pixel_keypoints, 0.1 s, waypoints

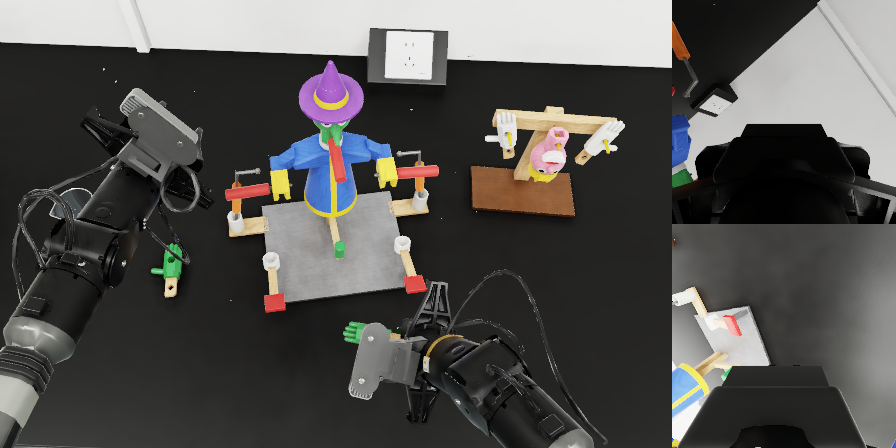R 89 150 734, -18 -1 98, -15 99 -2, 16. L -194 -119 696, 16 -67 72, -76 -55 -34, 45. Camera 824, 1 -49 -87

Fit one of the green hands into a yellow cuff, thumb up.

R599709507566665505563687505 L304447501323330500366374497
